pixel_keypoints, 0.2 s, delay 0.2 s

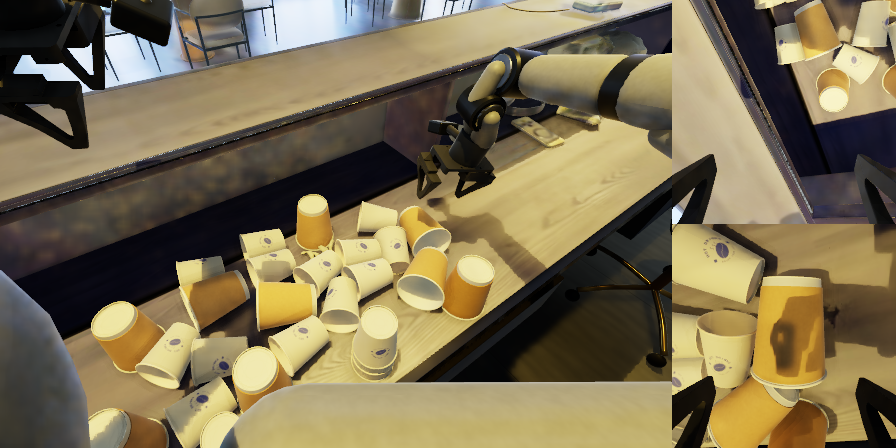R 207 -62 658, -23 63 74, 94 -4 33, 88. L -256 -119 337, -10 55 83, 19 83 -52, 89. Base. Camera 574, 0 -70 -71

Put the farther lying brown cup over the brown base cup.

R636380500579454498627453502 L163128500238383500260279500 B510491505
